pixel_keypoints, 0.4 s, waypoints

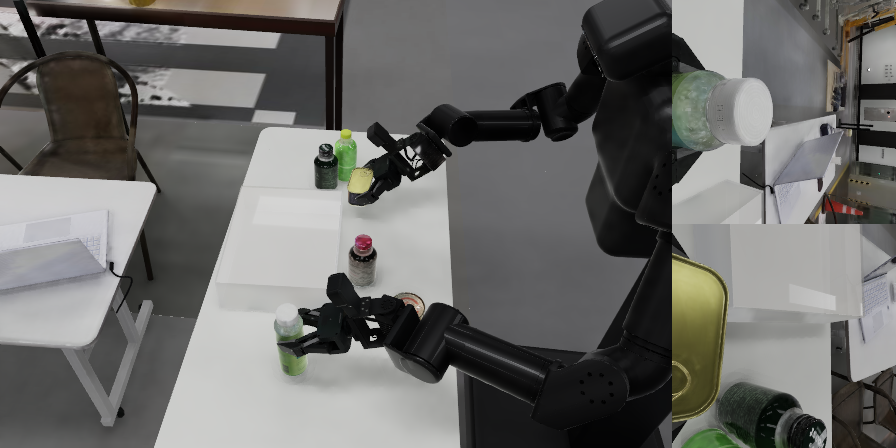R 55 -91 1480, -76 40 51, 11 -70 71, 102. L -92 209 1090, -93 17 33, 12 -70 70, 49. Camera 1050, 0 -71 -70

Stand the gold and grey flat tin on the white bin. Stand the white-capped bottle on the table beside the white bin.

R558409492519455502522426482 L510647491451649477449666505
